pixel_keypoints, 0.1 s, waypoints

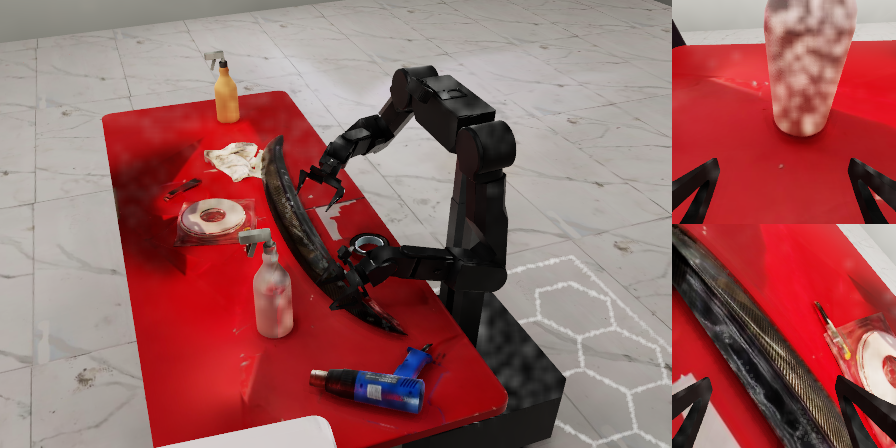R -71 -71 2042, -47 87 -16, -88 -47 5, 100. L -22 178 1717, -86 50 -6, -35 -50 79, 99. Camera 1208, 0 -83 -56

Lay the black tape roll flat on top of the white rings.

R513425484517490478478467491 L532569500484586498498625502
